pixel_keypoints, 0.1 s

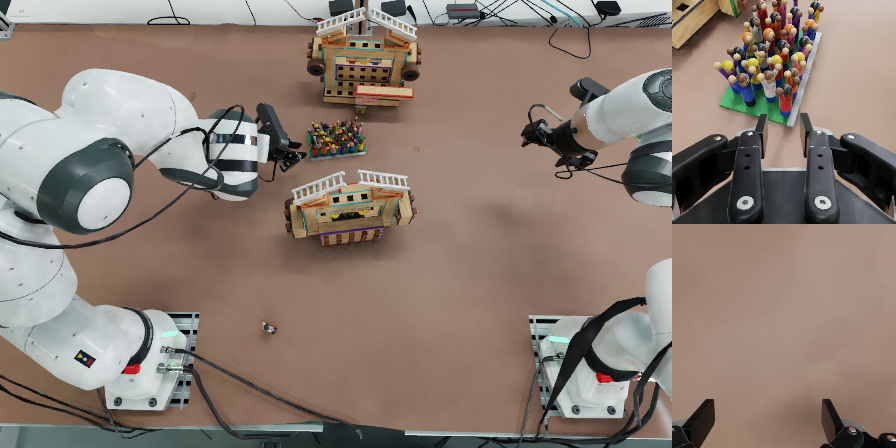R 478 -165 945, -4 8 100, 85 52 -1, 88. L -101 -201 1104, 65 -6 76, 42 86 -29, 31. Camera 1044, -1 -33 -95

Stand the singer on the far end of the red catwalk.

R734374500 L429385498467402498460380498
